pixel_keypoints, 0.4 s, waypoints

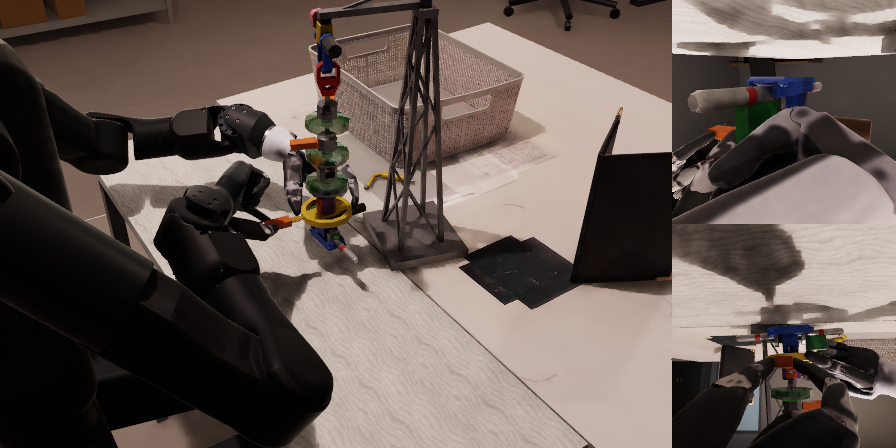R -89 1 1017, 70 29 65, -45 -52 73, 15, tips 6 97 169, 9 138 178, -12 101 122, -23 102 121, -37 101 123. L -17 -26 1070, 2 65 -76, 100 -4 -1, 72, tips 29 91 164, 30 182 167, 30 111 106, 50 114 101, 65 118 97. Camera 683, -1 -82 -58

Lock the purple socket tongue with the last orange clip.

R373453505446493512439483501m500500500 L488404500515473500463476500t500500500i500500500m500500500
